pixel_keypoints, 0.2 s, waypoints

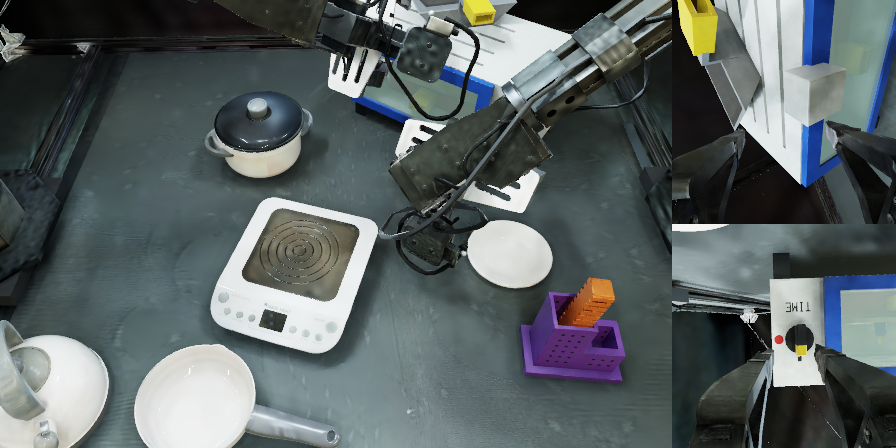R 186 -91 655, 52 -23 83, -81 -45 38, 31. L 75 -241 715, 50 -18 85, -30 88 36, 63. Camera 559, -2 -63 -77

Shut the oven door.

R627395498676387502641363498 L514200497549262496570170498
